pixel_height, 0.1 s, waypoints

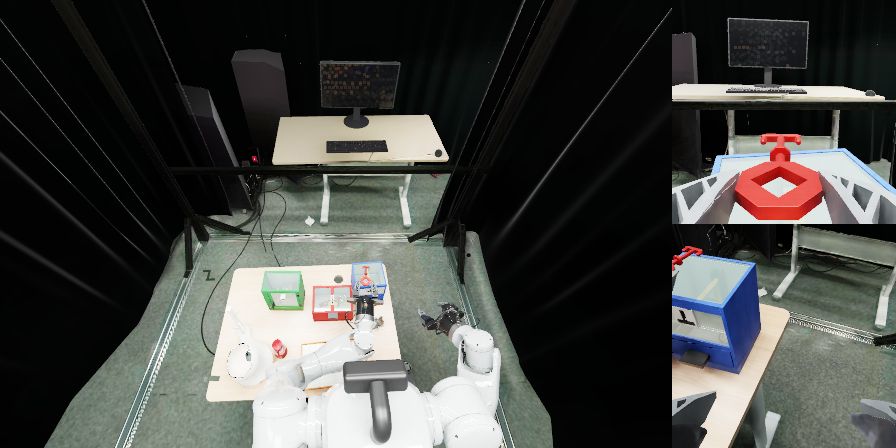R 352 1032 430, -27 57 77, 94 0 33, 79. L 117 1084 575, 10 1 100, 100 -1 -10, 42. Camera 1274, -1 77 64, 100 1 0

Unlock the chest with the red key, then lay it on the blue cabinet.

L365283180498501501458
